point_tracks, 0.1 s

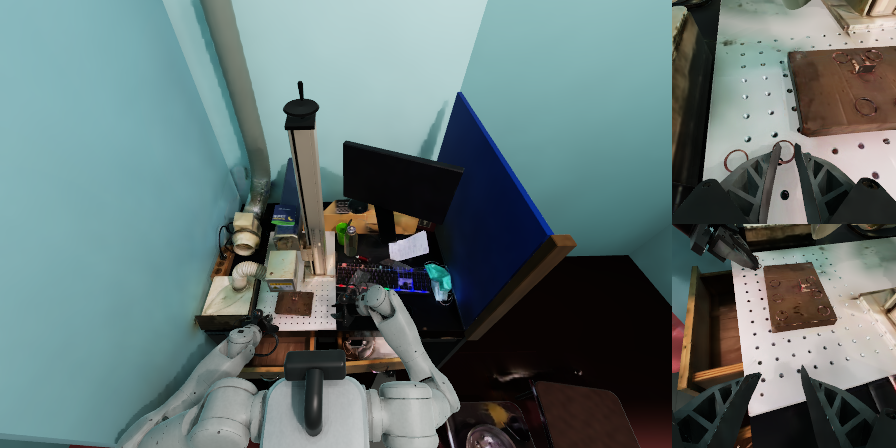R -12 349 1126, -66 34 67, 25 -74 62, 40. L -285 394 1189, 14 -6 99, 99 10 -13, 17. Camera 1163, -2 -66 -76
0: (353.9, 306.3, 1.046)
1: (331.0, 317.5, 1.107)
2: (334.8, 303.7, 1.144)
10: (257.4, 328.6, 1.070)
11: (273.3, 317.1, 1.186)
12: (265.0, 315.8, 1.191)

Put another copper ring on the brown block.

0: (353.9, 306.3, 1.046)
1: (331.0, 317.6, 1.107)
2: (334.8, 303.6, 1.145)
10: (256.0, 326.1, 1.055)
11: (271.7, 314.5, 1.171)
12: (264.3, 313.4, 1.175)
